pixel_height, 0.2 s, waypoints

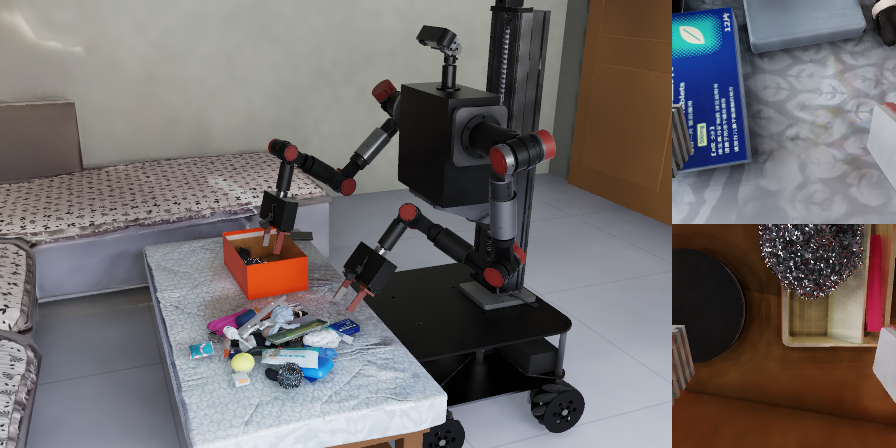R -198 768 1907, -21 97 -14, -55 0 84, 69. L 23 809 1610, -58 76 -29, -45 -1 89, 68. Camera 869, 0 34 94, 100 0 0

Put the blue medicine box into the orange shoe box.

R271246101500500500499 L354306054495489506500
